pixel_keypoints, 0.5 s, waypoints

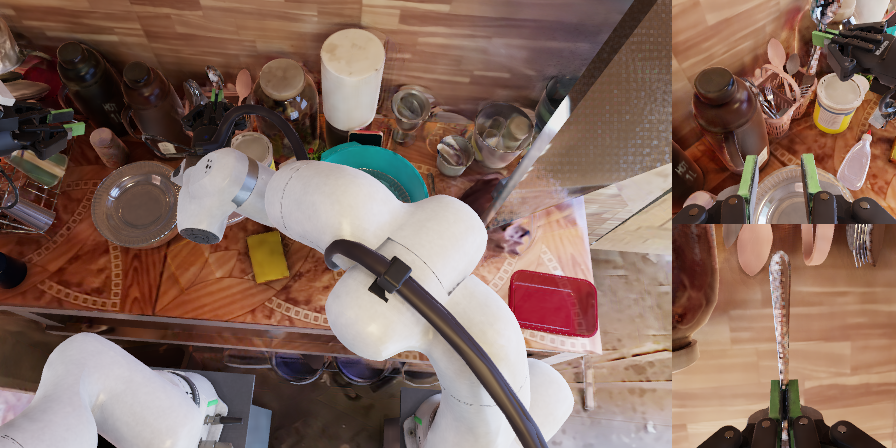R -247 -266 1052, -3 -84 54, -100 2 -2, 8. L -485 -187 923, 60 -31 73, 68 68 -27, 35. Camera 1150, 1 -37 -93

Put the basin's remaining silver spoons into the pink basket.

R340386509352324513343324513 L167366500245361501231335499
